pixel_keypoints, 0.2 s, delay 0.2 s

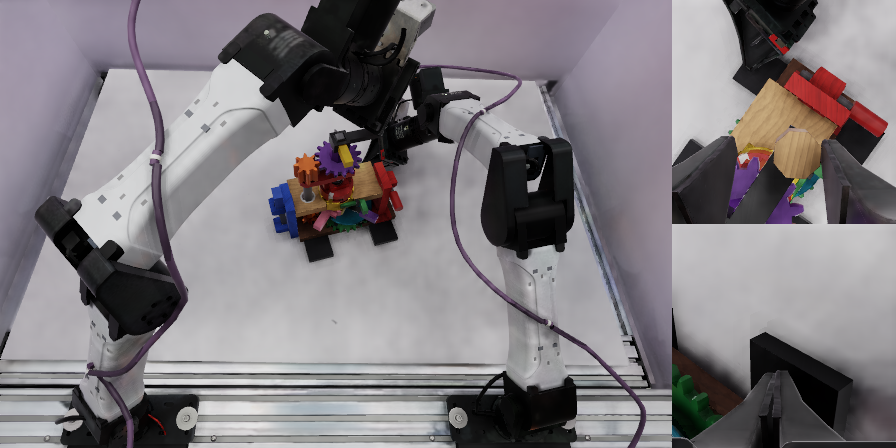R 60 -125 830, -75 18 64, 66 10 75, 0. L 59 -167 562, 46 -23 86, 78 56 -27, 38. Camera 704, 3 -46 -89

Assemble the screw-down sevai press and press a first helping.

R575394504526419507531421506 L504326522555345519528319516
